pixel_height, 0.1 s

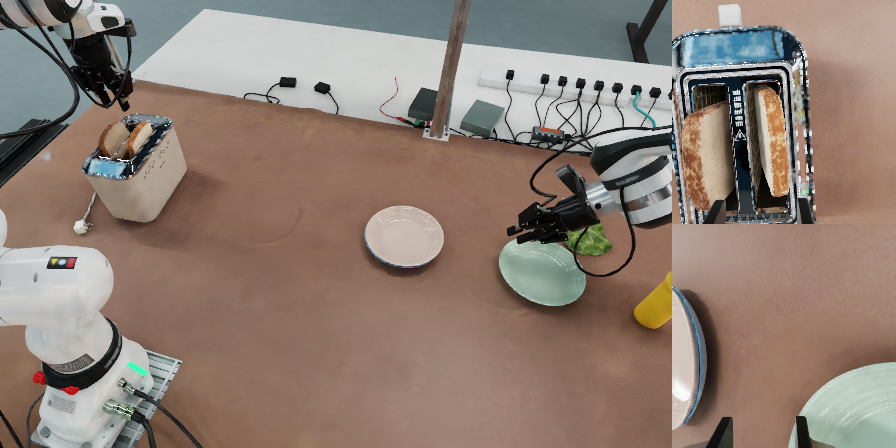R 422 810 639, -66 74 14, 73 67 -8, 40. L -520 585 859, 1 100 0, 96 -1 -29, 46. Camera 894, -1 77 64, 100 1 0

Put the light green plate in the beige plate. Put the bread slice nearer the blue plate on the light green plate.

R562243101494492483500 L116104309500500500501
